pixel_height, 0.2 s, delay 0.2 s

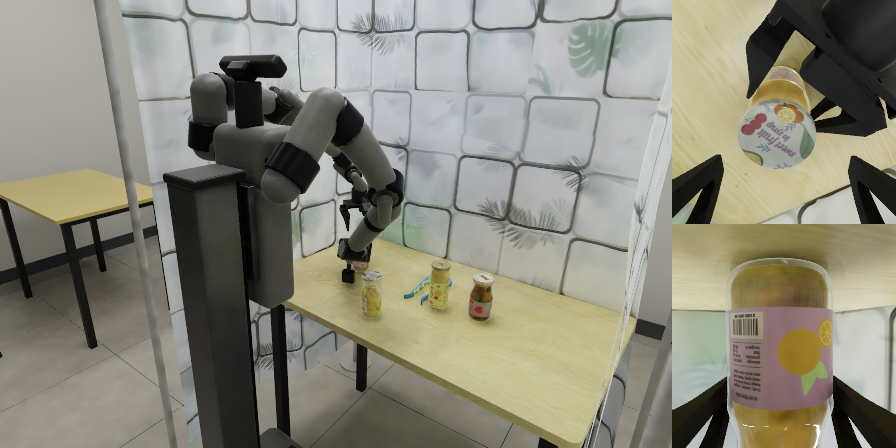R 86 609 1395, 35 41 84, -93 0 38, 60. L 80 521 1399, 0 100 -1, -97 0 -24, 80. Camera 681, 0 34 94, 100 0 0

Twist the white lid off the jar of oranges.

R360251072500500500460 L360227161500500499501
